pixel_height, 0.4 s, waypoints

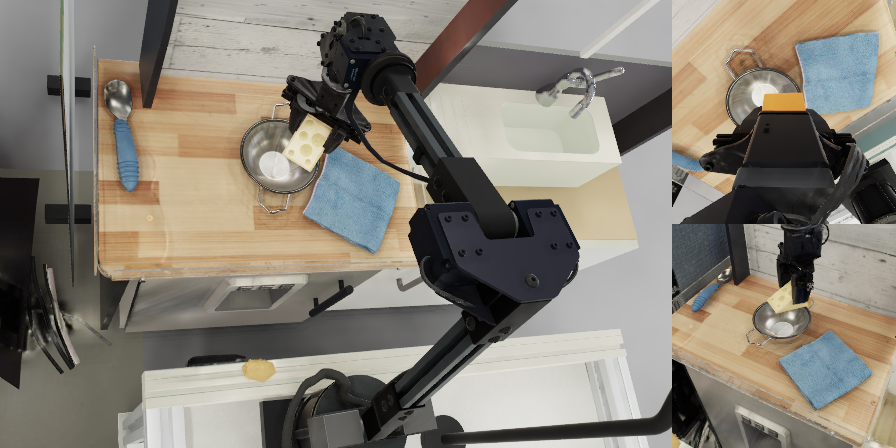R 198 607 341, 5 99 -13, 87 -11 -49, 36. Camera 700, 32 88 34, 94 -34 0

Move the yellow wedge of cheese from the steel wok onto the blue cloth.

R356162078508498502488
